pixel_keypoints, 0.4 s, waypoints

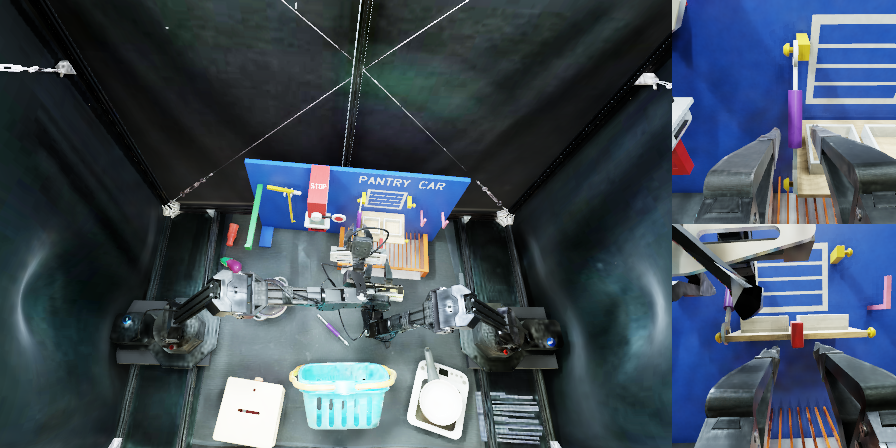R 127 96 1154, 8 -100 0, 100 8 1, 26. L 65 8 1126, 6 -84 54, 100 6 -2, 23. Camera 1244, 5 -44 -89

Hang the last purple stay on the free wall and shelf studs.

R540614499536553500549553500 L522566492533510492514509492
